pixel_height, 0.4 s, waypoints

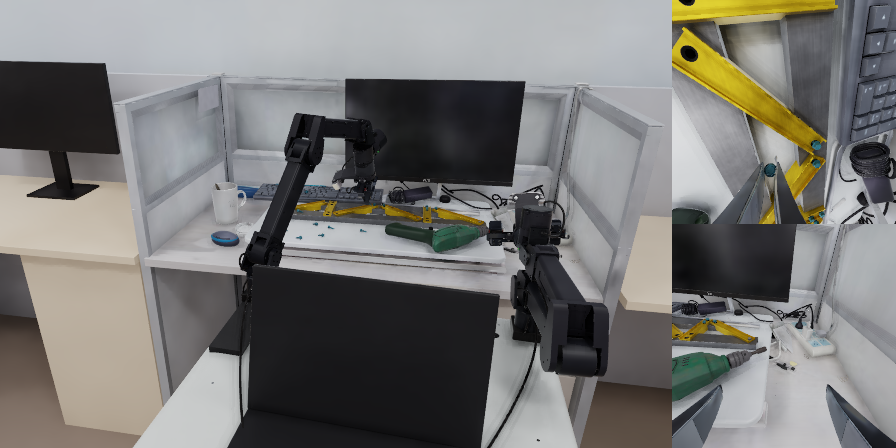R 459 482 1133, 21 11 97, 98 -11 -19, 88. L 101 532 1450, 11 96 25, 23 -27 94, 9. Camera 593, 0 39 92, 100 -1 0

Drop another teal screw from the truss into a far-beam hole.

R521226111 L348194067527537542491
